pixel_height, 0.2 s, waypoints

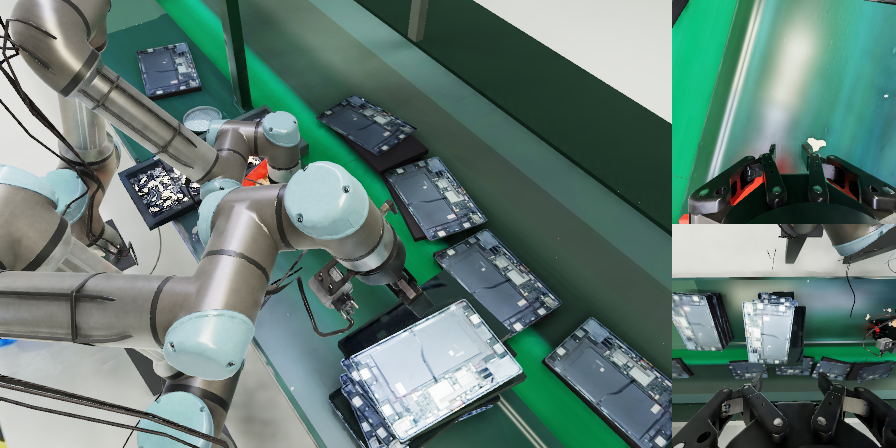R 104 688 455, 37 89 26, -56 -1 83, 87. L -109 1075 894, -1 100 0, -64 0 -77, 46. Camera 1096, 1 77 63, 100 -1 0

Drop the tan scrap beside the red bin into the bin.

L277232029500509499501
